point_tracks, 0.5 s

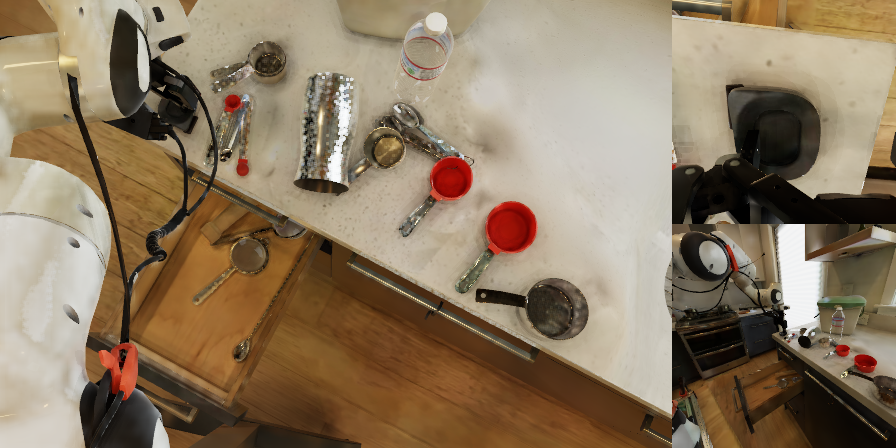R -269 -195 923, 0 18 98, -92 -38 7, 84. Camera 884, 1 -19 -98
0: (133.9, 61.1, 0.805)
1: (190.7, 108.7, 0.919)
2: (129.2, 83.9, 0.927)

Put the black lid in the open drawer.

0: (151.0, 57.8, 0.782)
1: (205.9, 109.2, 0.896)
2: (144.2, 81.1, 0.904)
